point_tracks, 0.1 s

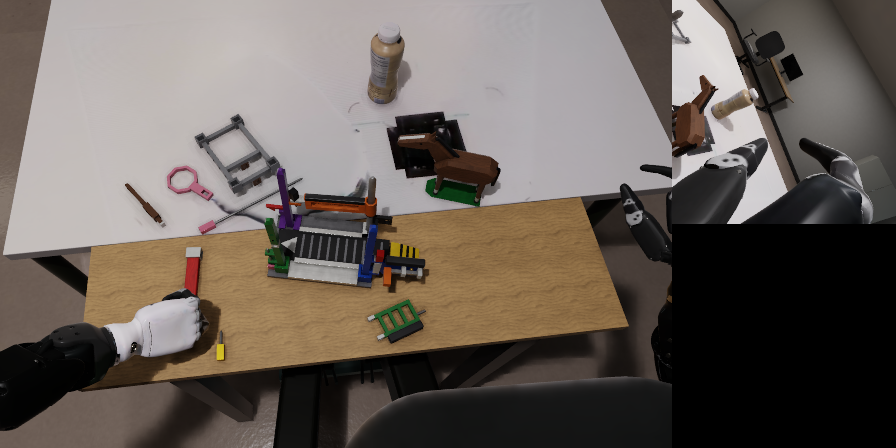R 379 -58 648, -59 -71 37, 35 -65 -67, 26, tips -1 92 171, -1 139 178, -14 100 120, -32 100 120, -50 102 118. L -256 154 858, -15 -10 98, 99 -3 14, 41, tips -1 94 166, -5 149 175, 7 102 116, 26 106 115, 44 111 111. Camera 872, 0 -45 -90
0: (717.4, 247.1, 0.603)
1: (621.6, 190.6, 0.664)
2: (648.6, 165.0, 0.633)
3: (-0.001, 0.092, 0.171)
4: (-0.001, 0.139, 0.178)
5: (-0.014, 0.100, 0.120)
6: (-0.032, 0.100, 0.120)
7: (-0.050, 0.102, 0.118)
10: (170.8, 339.0, 0.740)
11: (201.8, 315.0, 0.862)
12: (164.4, 317.1, 0.854)
13: (-0.001, 0.094, 0.166)
14: (-0.005, 0.149, 0.175)
15: (0.007, 0.102, 0.116)
16: (0.026, 0.106, 0.115)
17: (0.044, 0.111, 0.111)

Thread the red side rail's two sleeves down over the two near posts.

0: (717.4, 247.1, 0.603)
1: (620.4, 191.8, 0.665)
2: (650.0, 163.7, 0.631)
6: (-0.032, 0.100, 0.119)
10: (172.5, 336.5, 0.748)
11: (202.9, 313.4, 0.870)
12: (167.0, 315.2, 0.862)
13: (-0.001, 0.095, 0.166)
